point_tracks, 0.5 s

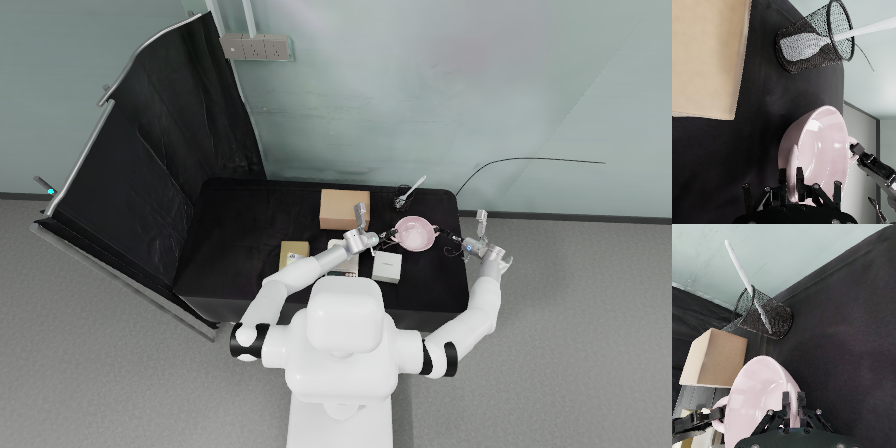R 436 25 1476, -59 -39 71, 66 29 70, 8. L 230 45 1462, 64 -10 77, 67 -43 -61, 10. Camera 1377, 1 -49 -87
0: (462.7, 241.8, 1.390)
1: (437.2, 228.9, 1.466)
2: (440.2, 230.8, 1.486)
10: (375.1, 238.4, 1.370)
11: (393.6, 233.3, 1.453)
12: (388.1, 236.2, 1.471)

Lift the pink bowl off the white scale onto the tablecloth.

0: (462.5, 242.3, 1.393)
1: (435.2, 228.1, 1.456)
2: (442.2, 232.6, 1.502)
10: (375.0, 239.0, 1.373)
11: (396.8, 232.3, 1.445)
12: (384.6, 238.6, 1.486)
